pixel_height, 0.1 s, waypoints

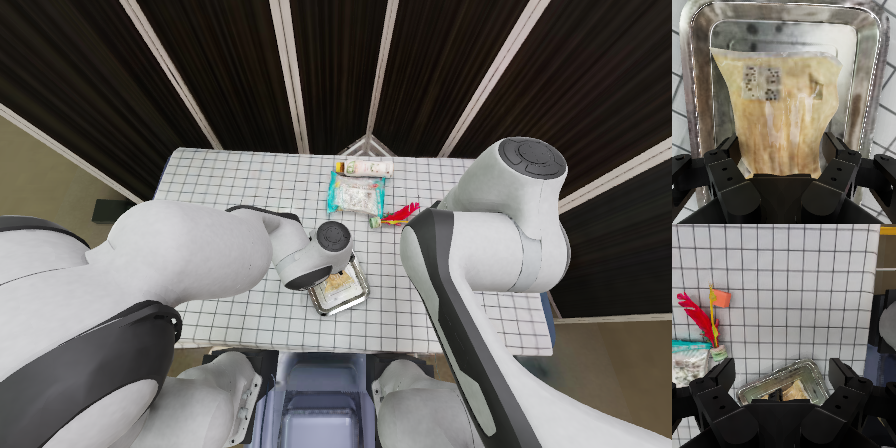R 222 554 177, 2 100 0, -4 0 -100, 85. L -3 813 181, -1 100 1, 90 0 43, 73. Camera 854, 1 92 39, 100 -1 0

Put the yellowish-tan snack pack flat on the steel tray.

L333271026499500499501
